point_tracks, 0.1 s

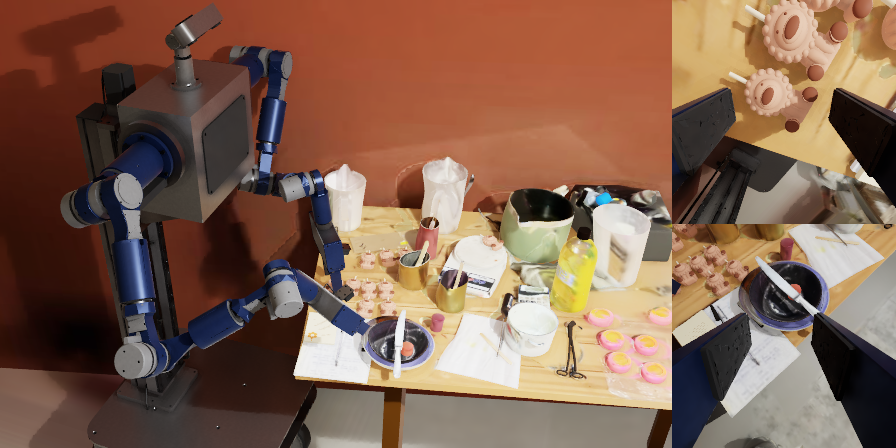R 40 210 1680, 49 40 77, 64 43 -63, 45. L -6 142 2008, 13 80 58, 26 54 -80, 72. Camera 1286, 0 -83 -56
0: (326.7, 303.6, 1.587)
1: (344.8, 314.1, 1.700)
2: (364.8, 329.8, 1.659)
10: (327.3, 242.5, 1.938)
11: (338.3, 290.3, 1.971)
12: (328.9, 269.0, 2.045)

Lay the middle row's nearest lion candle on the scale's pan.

0: (326.7, 303.5, 1.587)
1: (344.7, 314.0, 1.701)
2: (364.9, 329.7, 1.659)
10: (327.4, 245.8, 1.943)
11: (338.3, 293.4, 1.977)
12: (328.9, 271.9, 2.050)
